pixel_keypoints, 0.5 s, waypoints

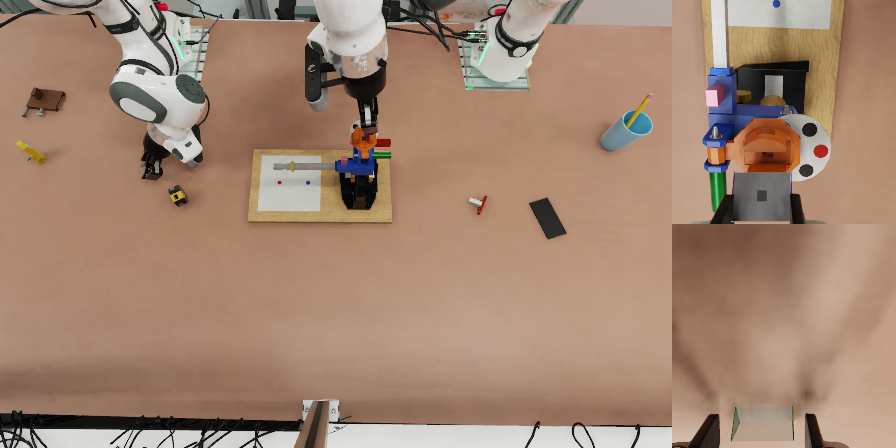R -533 -158 1018, -62 38 68, 21 92 -32, 55. L 72 -208 731, 19 31 93, -1 -95 32, 38. Camera 936, 0 -32 -95

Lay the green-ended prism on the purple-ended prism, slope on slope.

R324383500311397501312436499 L527292514534345504534358520
